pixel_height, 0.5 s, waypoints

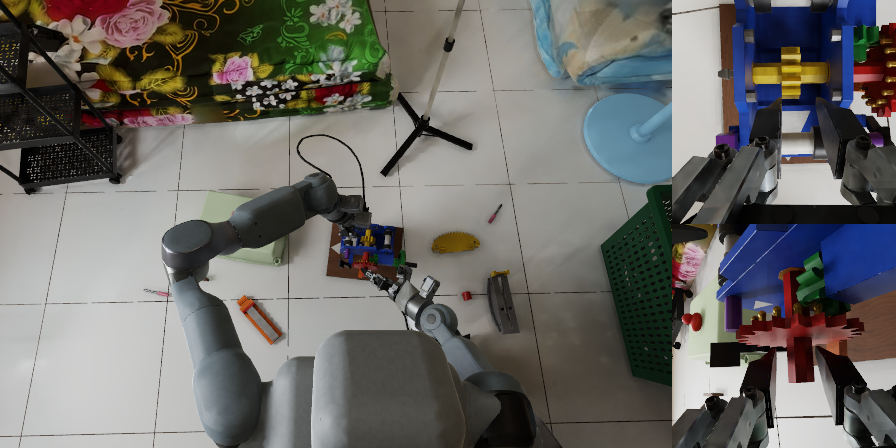R 97 1366 309, -62 53 58, 62 78 -6, 28. L 75 1306 413, 39 92 -7, -13 -2 -99, 22. Camera 1515, 0 95 32, 100 0 0

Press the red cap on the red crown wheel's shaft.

R366272148499500500501 L360234209500500500499
